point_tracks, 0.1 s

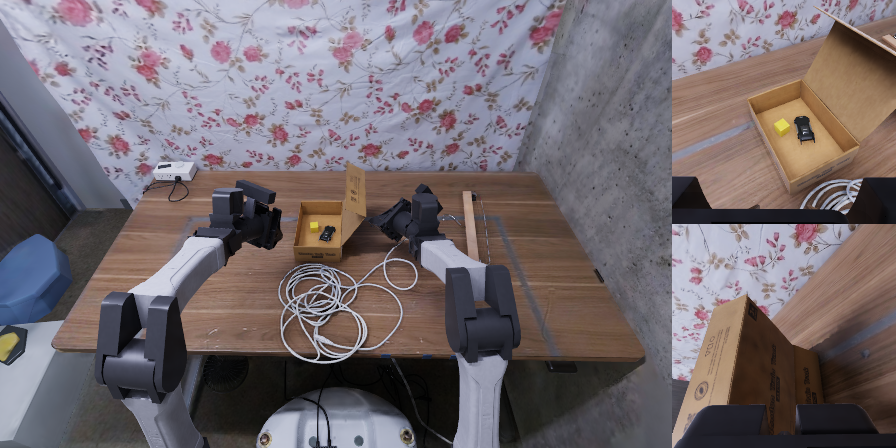R 100 -6 972, -44 -36 82, 59 57 57, 0. L -162 27 908, 42 -19 89, 87 35 -34, 39. Camera 837, -2 -70 -71
0: (397.4, 239.2, 0.874)
1: (370.2, 219.7, 0.967)
2: (374.1, 223.9, 0.978)
10: (242.4, 246.0, 0.802)
11: (282.5, 238.8, 0.898)
12: (263.9, 230.5, 0.918)

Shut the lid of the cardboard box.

0: (397.2, 240.2, 0.877)
1: (370.0, 220.8, 0.970)
2: (374.2, 225.3, 0.982)
10: (239.4, 248.2, 0.792)
11: (280.9, 242.5, 0.887)
12: (262.5, 233.9, 0.909)
